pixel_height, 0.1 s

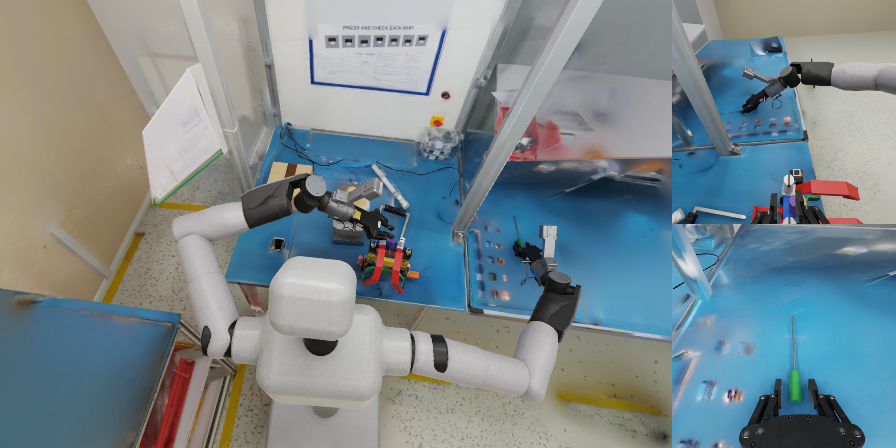R 672 1150 622, 7 56 82, 100 -1 -8, 30. L 164 908 532, 85 52 -13, -16 2 -99, 21. Camera 1173, 1 85 52, 100 -1 0

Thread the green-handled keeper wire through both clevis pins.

R522243020501500500501 L390231265500500500499
